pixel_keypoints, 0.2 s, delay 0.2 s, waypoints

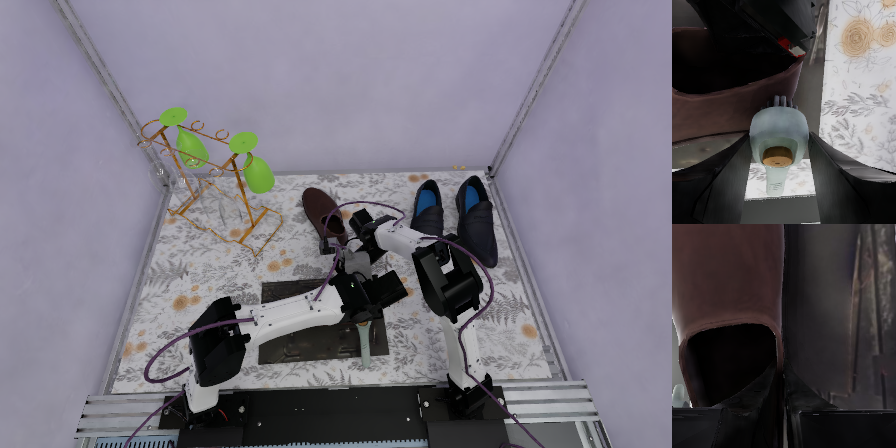R 15 192 988, -69 66 30, 3 -38 92, 3. L 64 212 899, 7 5 100, 99 -14 -7, 43. Camera 973, 0 -56 -83

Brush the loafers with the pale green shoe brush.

R538567500507611505508607498 L498635502498625504490627497
